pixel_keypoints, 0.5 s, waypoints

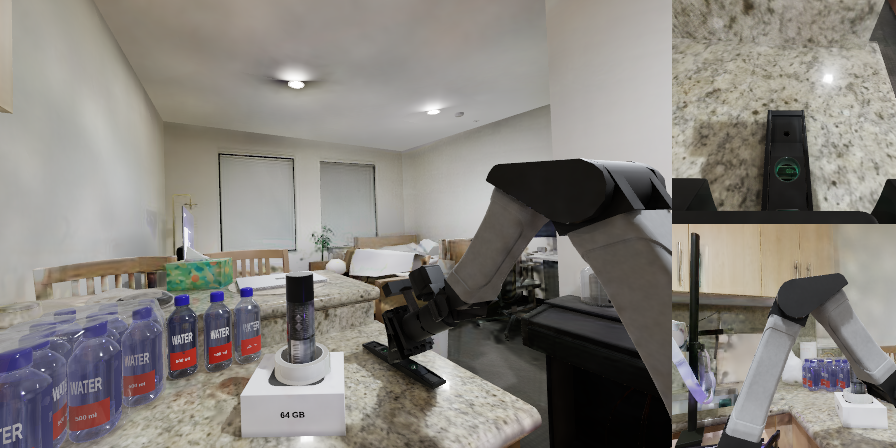R 144 312 604, -41 57 71, 86 -2 51, 36. Camera 323, -3 -100 2

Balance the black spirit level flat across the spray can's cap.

R588598485550630503557627473
